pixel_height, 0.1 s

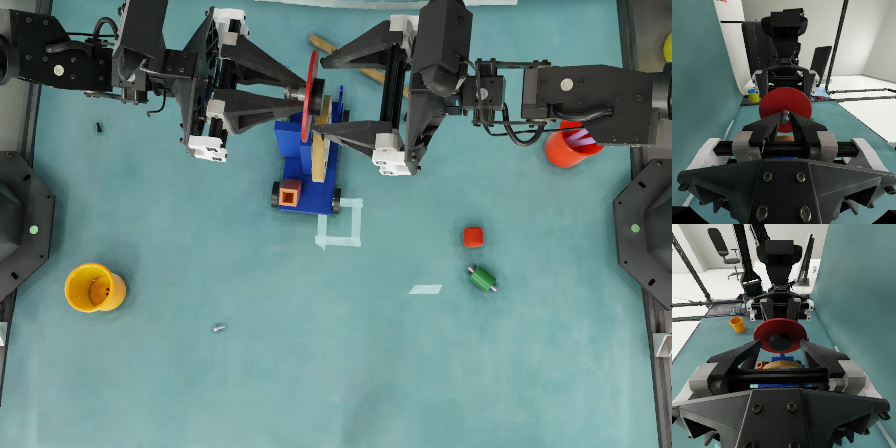R -1 560 251, -94 31 13, 13 -1 99, 66. L -36 566 256, 99 1 -13, -13 0 -99, 15. Camera 782, 1 98 21, 100 -1 0

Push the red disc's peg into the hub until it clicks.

R323101218500499499501 L293095215500500500485
